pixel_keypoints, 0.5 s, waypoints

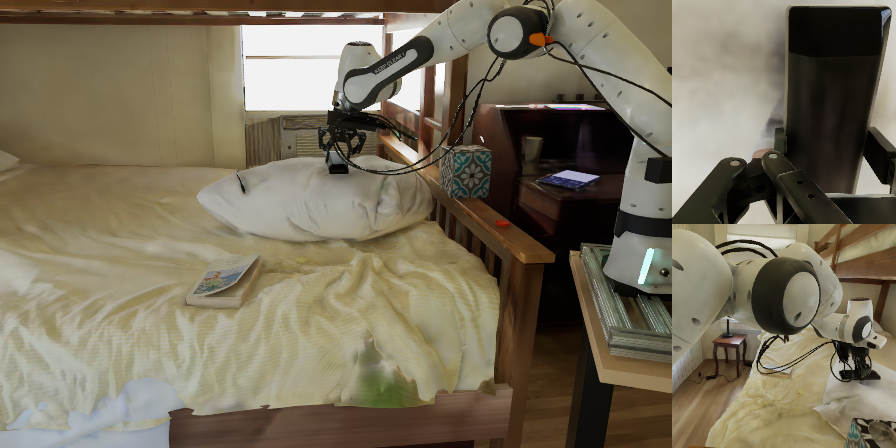R 3 -188 1622, -17 82 55, -98 -11 -14, 57. Camera 590, 1 -95 -31

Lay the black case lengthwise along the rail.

R557350410556413410542411413
